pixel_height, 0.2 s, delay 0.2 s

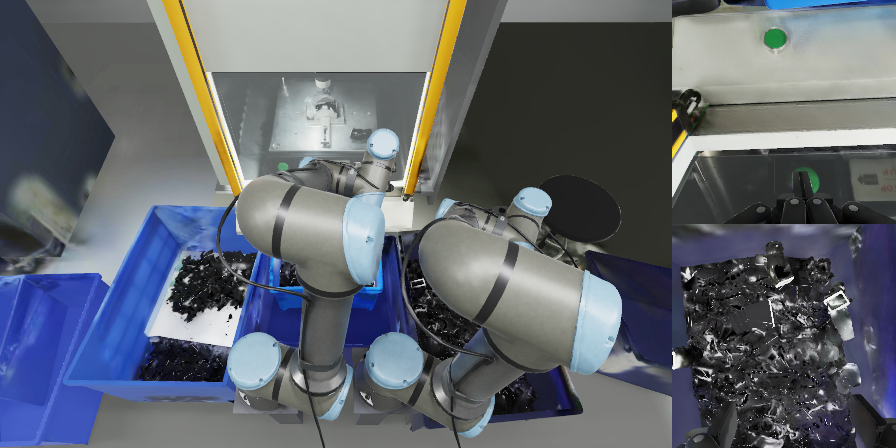R 444 994 502, 0 100 -1, 100 0 0, 87. L 117 914 790, 0 89 45, -100 0 1, 0. Camera 1441, 0 84 55, 100 0 0

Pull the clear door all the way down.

R487266447500500500501 L372174521500500500500
